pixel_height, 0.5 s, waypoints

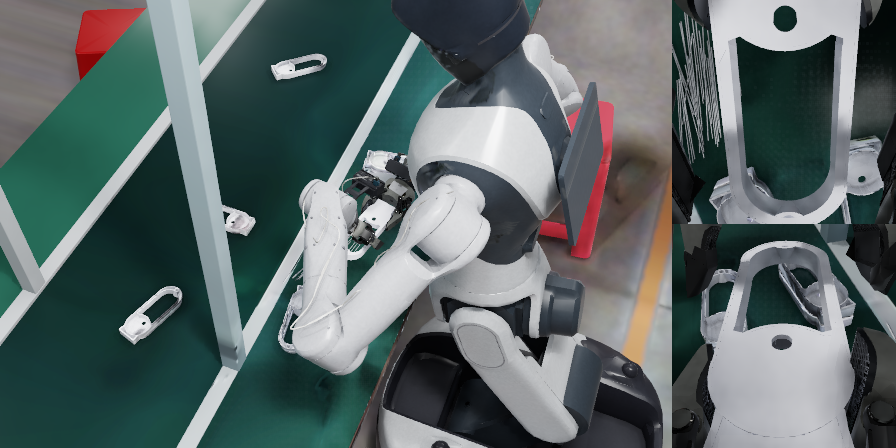R 91 1498 1232, -60 13 -79, -80 1 61, 65. L 58 1497 1190, 30 87 39, 79 0 -61, 95. Camera 1670, 0 78 63, 100 0 0

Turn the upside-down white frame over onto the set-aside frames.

R375220172448512433459 L361234174500500500501
